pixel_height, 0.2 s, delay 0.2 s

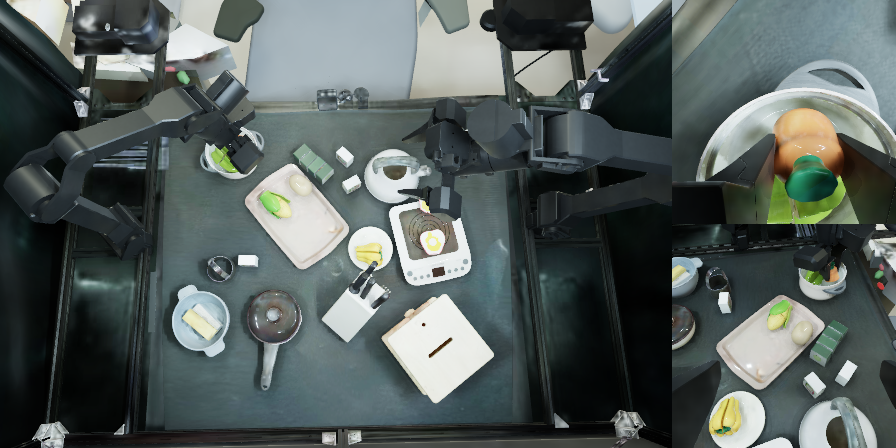R 119 700 248, -78 62 8, 11 1 99, 86. L -217 935 389, 19 96 18, 66 0 -75, 28. Camera 1000, 0 98 21, 100 0 0

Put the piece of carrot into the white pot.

R407166300 L240143053500500500490
